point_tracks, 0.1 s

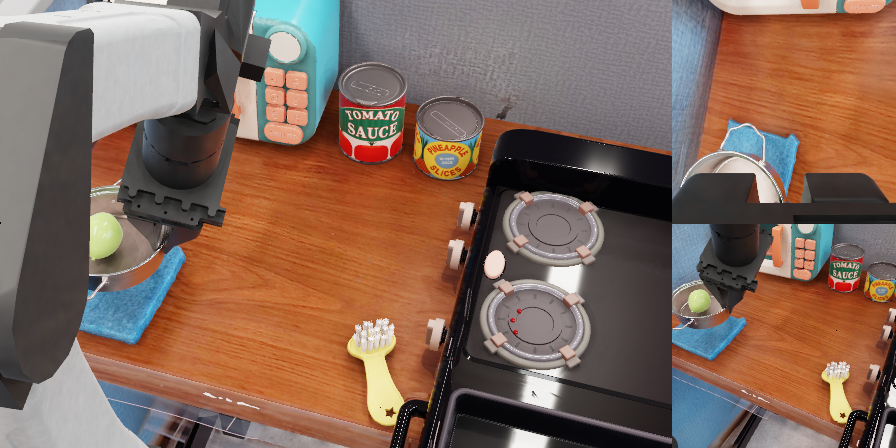R -144 15 760, -22 30 93, 96 24 15, 5. Camera 659, 0 -67 -74
0: (168.7, 194.1, 0.648)
1: (146.4, 238.3, 0.758)
2: (176.3, 245.6, 0.762)

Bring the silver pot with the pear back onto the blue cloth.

0: (160.9, 201.7, 0.664)
1: (142.8, 241.9, 0.775)
2: (166.1, 247.5, 0.778)
